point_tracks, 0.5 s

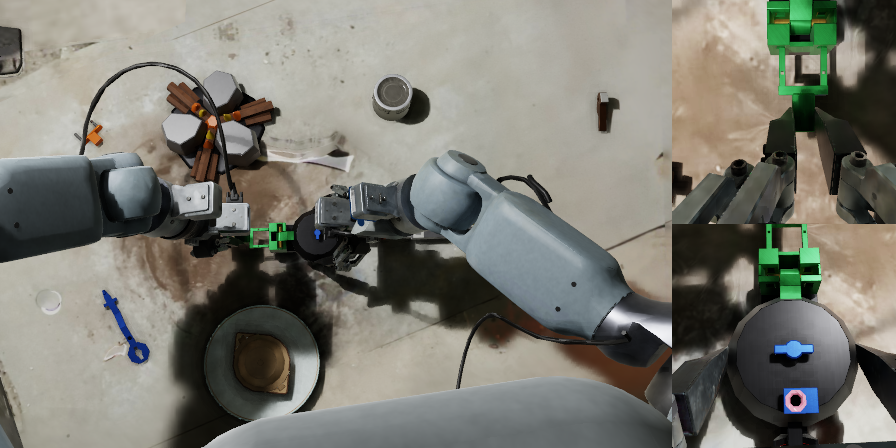R -30 17 1194, -58 19 80, -4 -98 20, 82. L -147 21 1184, 37 19 91, 4 98 -21, 14. Camera 1204, 0 -20 -98
0: (364.0, 220.6, 1.098)
1: (317.9, 268.1, 1.184)
2: (315.6, 203.1, 1.204)
10: (198.1, 223.1, 1.075)
11: (239.9, 248.6, 1.181)
12: (239.7, 227.0, 1.188)

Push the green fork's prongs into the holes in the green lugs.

0: (363.9, 220.8, 1.098)
1: (317.3, 255.0, 1.188)
2: (315.9, 216.3, 1.200)
10: (203.7, 222.6, 1.076)
11: (245.1, 243.7, 1.183)
12: (245.0, 230.9, 1.187)
